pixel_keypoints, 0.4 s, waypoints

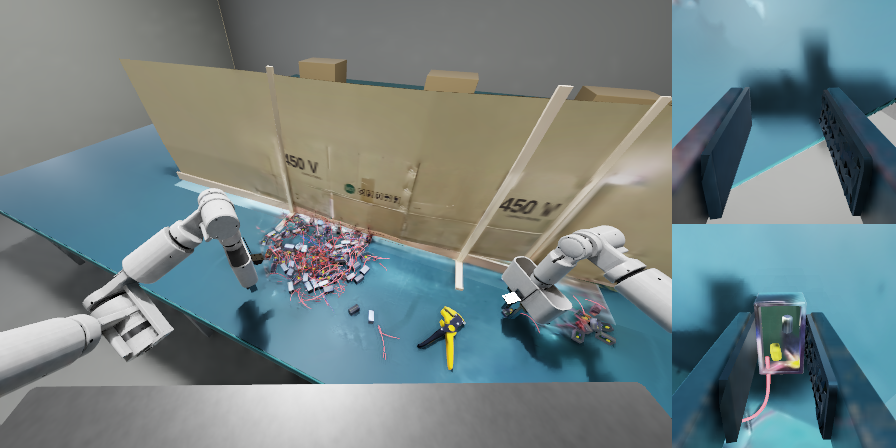R 557 280 734, 6 72 69, -13 -68 72, 22. L -261 182 704, 0 73 68, 54 58 -61, 33. Base. Camera 768, 0 -73 -68

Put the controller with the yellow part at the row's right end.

R642604492630637503627629482 L405552500420600496413578504
